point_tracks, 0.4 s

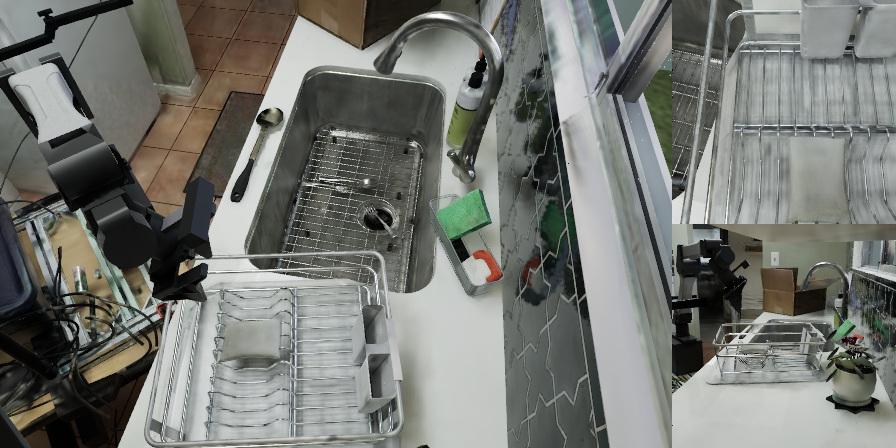R -211 81 727, 62 43 65, 5 82 -58, 74. Camera 1093, 0 -59 -81
0: (132.1, 245.2, 0.648)
1: (205.4, 250.1, 0.754)
2: (198.1, 302.9, 0.699)

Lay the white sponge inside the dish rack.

done
